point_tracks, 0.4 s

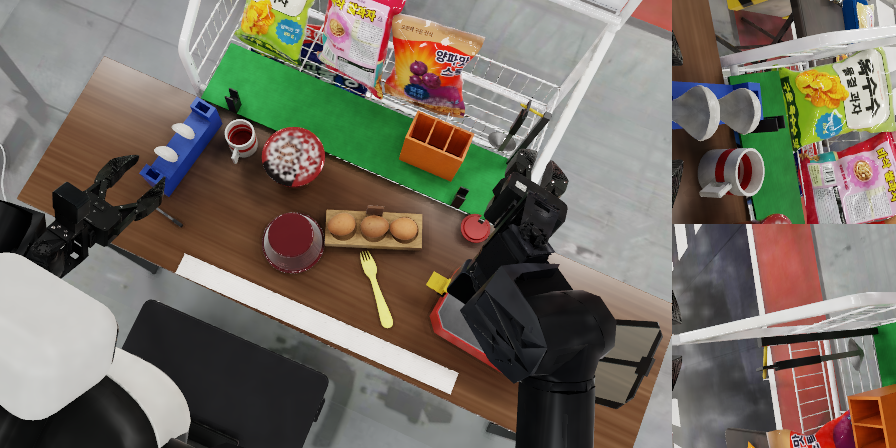R 285 -86 883, 38 -51 77, -84 -54 6, 20. L -337 -100 1157, 47 -65 60, 83 55 -6, 59. Camera 1249, 0 -24 -97
0: (528.2, 204.1, 0.790)
1: (553.7, 169.8, 0.882)
2: (528.7, 154.2, 0.884)
10: (105.2, 210.9, 1.085)
11: (168.5, 181.0, 1.155)
12: (132.9, 157.0, 1.159)

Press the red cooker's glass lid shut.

0: (548.8, 240.8, 0.776)
1: (568.3, 199.2, 0.867)
2: (552.4, 189.3, 0.869)
10: (104.9, 211.0, 1.085)
11: (168.3, 181.0, 1.155)
12: (132.2, 156.9, 1.159)
